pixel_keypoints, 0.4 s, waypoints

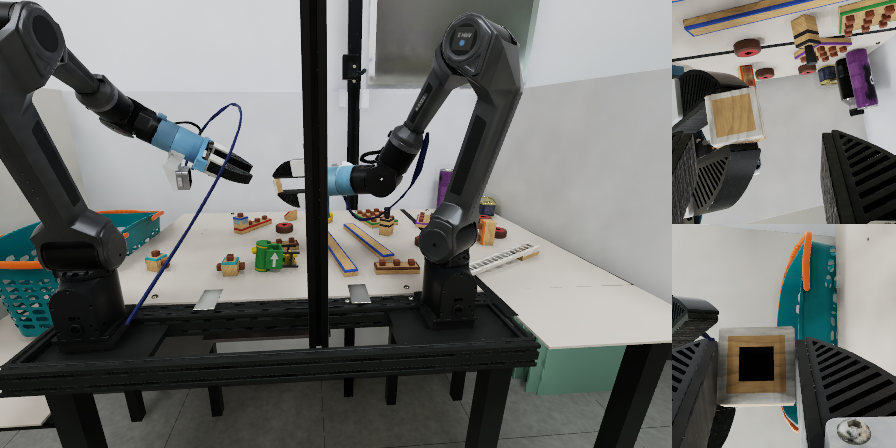R -121 -89 732, -87 -2 49, 17 93 33, 31. L -199 -114 725, 82 37 44, -24 -48 85, 50. Camera 318, 0 -95 -31

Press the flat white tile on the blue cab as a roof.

R492437500446434507448447493 L364392505420422490420431491
